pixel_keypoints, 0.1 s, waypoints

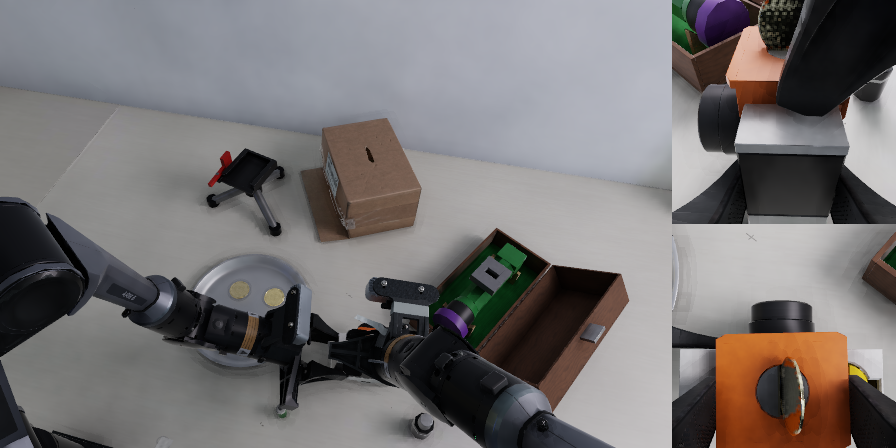R 61 176 614, -14 21 97, 98 15 11, 66. L 4 194 654, 87 33 37, -5 80 -60, 42. Camera 688, 0 -60 -80

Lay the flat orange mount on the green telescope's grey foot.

R573698491518682493575694493 L427669500503709519503689481
